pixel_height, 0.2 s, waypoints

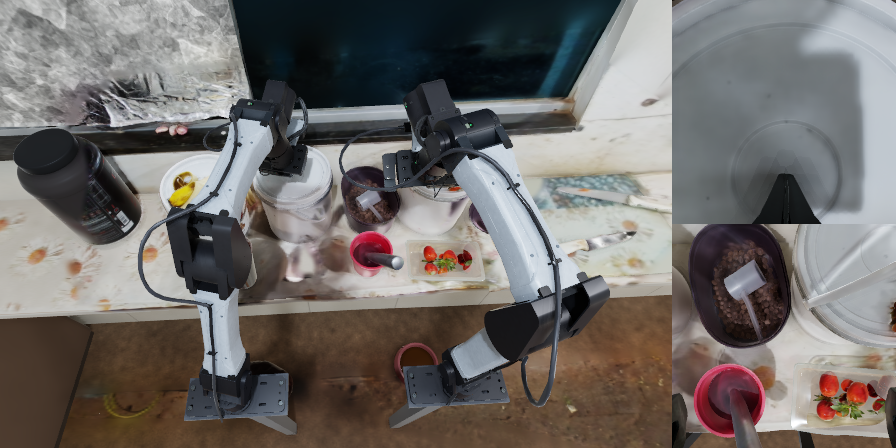R 151 553 462, -2 88 47, 100 -1 7, 98. L -113 648 561, 9 94 32, 97 -2 -23, 0. Camera 836, -1 84 54, 100 1 0

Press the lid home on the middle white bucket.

R419181285499498501501 L291184156489499504500
